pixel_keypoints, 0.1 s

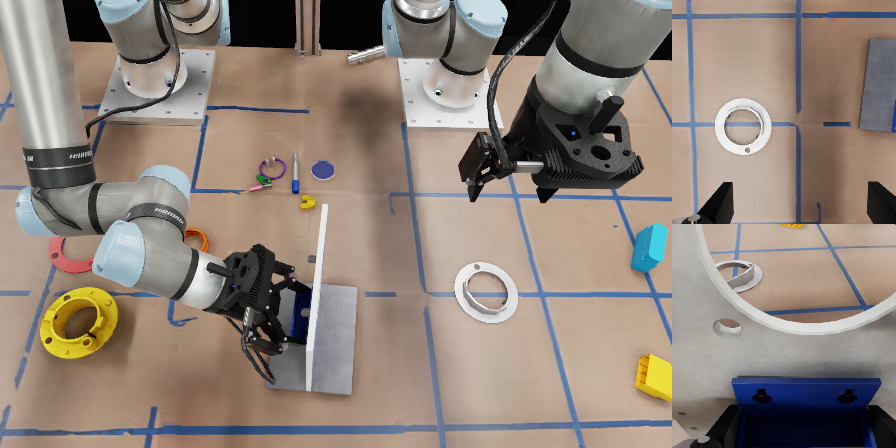R -50 156 719, 74 39 55, -9 86 -50, 84. L 220 -34 563, -6 55 83, -100 -1 -6, 88. Camera 814, 6 -49 -87

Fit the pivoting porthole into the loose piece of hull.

R411607500474613486469667515
